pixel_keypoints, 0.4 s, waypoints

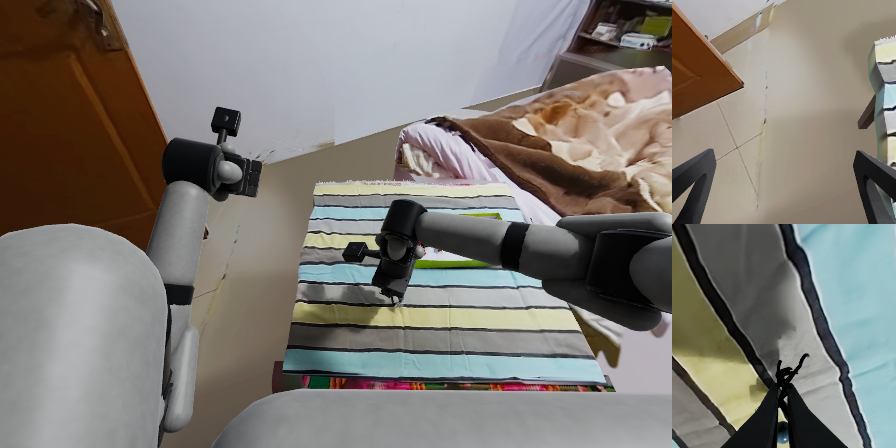R 116 149 726, -3 69 72, 43 -64 63, 5. L -215 -99 666, -12 -10 99, 98 17 14, 89. Base. Camera 659, 1 -69 -72

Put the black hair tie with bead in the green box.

R630496517600538541604530531 L379421500421434500366418500 B500500500
